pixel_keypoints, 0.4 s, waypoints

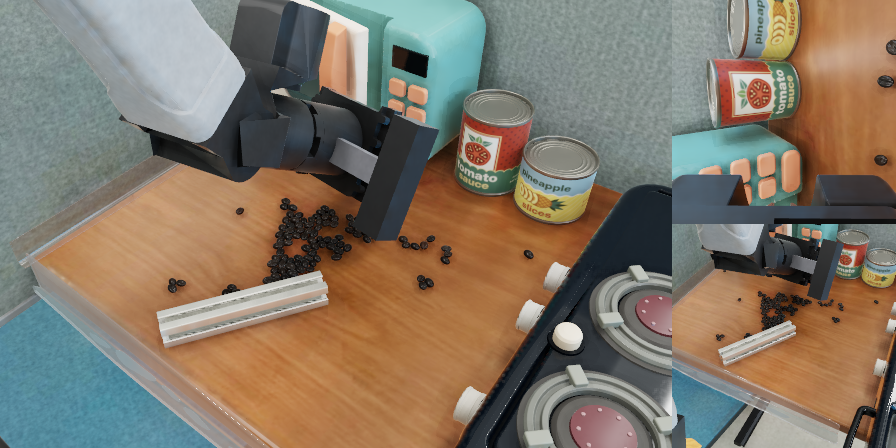R 32 -88 638, 68 1 74, -32 90 28, 13. Camera 393, -1 -76 -65

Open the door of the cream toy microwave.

R439326491535327491526369490
